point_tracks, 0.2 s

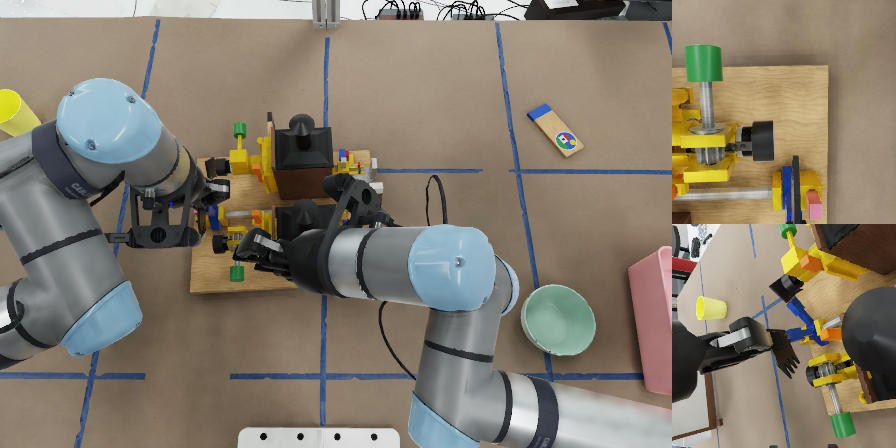R -114 47 590, -74 2 67, 61 44 66, 37. L -220 -33 698, -3 21 98, -100 3 -4, 4. Camera 796, 1 -35 -94
0: (314.2, 261.3, 0.509)
1: (236.3, 249.9, 0.571)
2: (266.9, 266.0, 0.608)
10: (175.3, 181.3, 0.581)
11: (192.4, 204.0, 0.698)
12: (207.6, 203.6, 0.699)

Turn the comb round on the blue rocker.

0: (314.1, 261.3, 0.509)
1: (236.1, 249.9, 0.571)
2: (267.1, 266.2, 0.609)
10: (176.2, 182.2, 0.584)
11: (194.4, 204.7, 0.701)
12: (206.9, 204.4, 0.702)
